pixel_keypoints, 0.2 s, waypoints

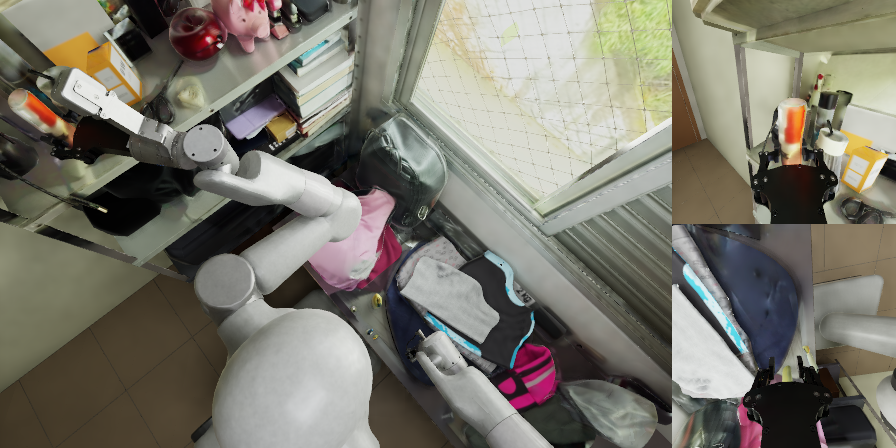R 238 365 963, 0 31 95, -84 52 -16, 36. L -441 -150 521, -99 -16 5, 17 -96 22, 34. Camera 1201, 0 -31 -95

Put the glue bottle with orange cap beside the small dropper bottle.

R591688500589675501572693499 L318379496244344473241362488
